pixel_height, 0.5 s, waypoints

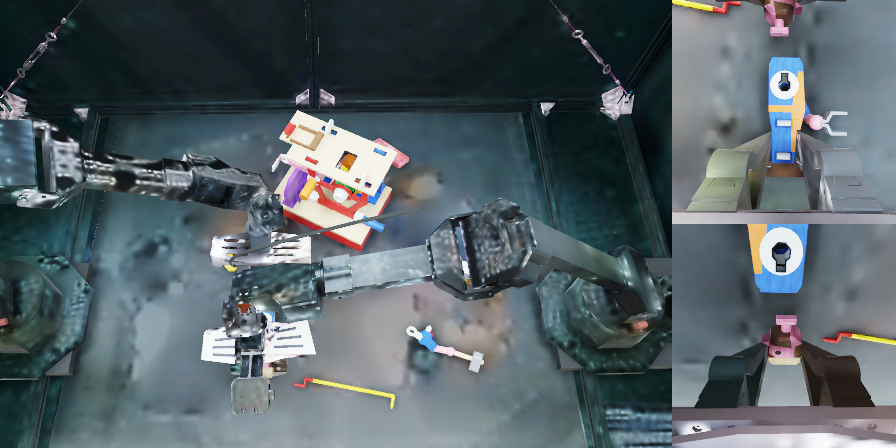R -103 926 216, 4 96 -27, 100 -3 3, 28. L -107 927 352, 0 95 -31, -100 0 -1, 22. Camera 961, 1 89 45, 100 -1 0

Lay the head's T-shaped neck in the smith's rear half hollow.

R261364028500501503472 L266288035500500500478
